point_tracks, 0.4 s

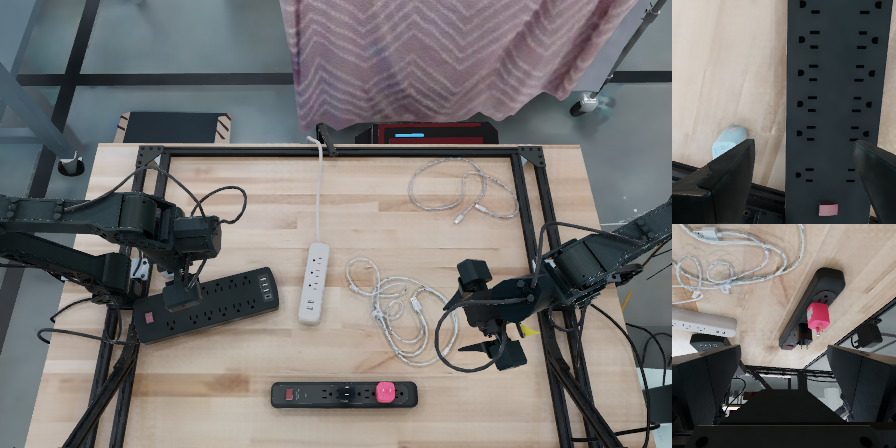R 215 183 876, -62 48 62, 26 87 -41, 71. L -285 89 950, 6 39 92, 30 87 -39, 53. Camera 1047, 0 -42 -91
0: (514.9, 301.8, 0.801)
1: (448.4, 303.2, 0.894)
2: (466.9, 352.6, 0.857)
10: (164.5, 248.8, 0.840)
11: (191.4, 288.0, 0.936)
12: (184.6, 253.6, 0.965)

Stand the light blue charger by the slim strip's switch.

0: (514.9, 301.8, 0.801)
1: (448.3, 302.8, 0.894)
2: (467.0, 352.9, 0.857)
10: (136.7, 228.7, 0.886)
11: (164.1, 268.1, 0.982)
12: (157.2, 235.7, 1.010)
